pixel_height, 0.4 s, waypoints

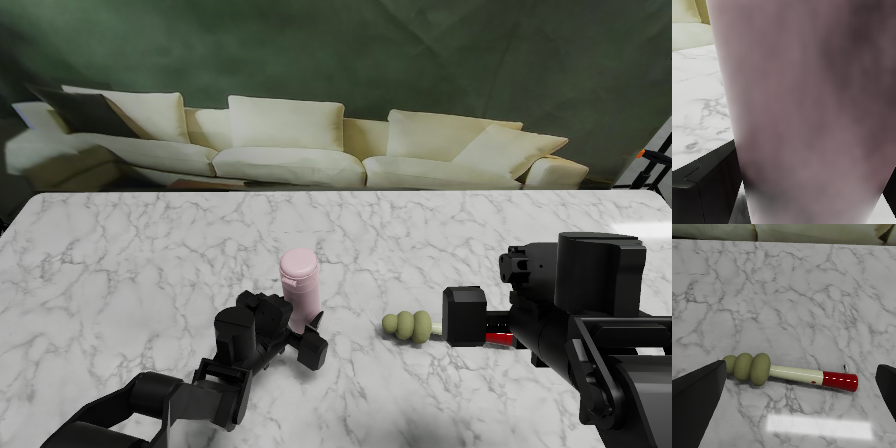R 212 434 276, 0 66 75, 100 -1 1, 86. L -60 660 398, 54 28 80, 83 0 -56, 61. Camera 707, 0 73 68, 100 0 0

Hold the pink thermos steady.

R503298273500500500501 L307309065500499500484
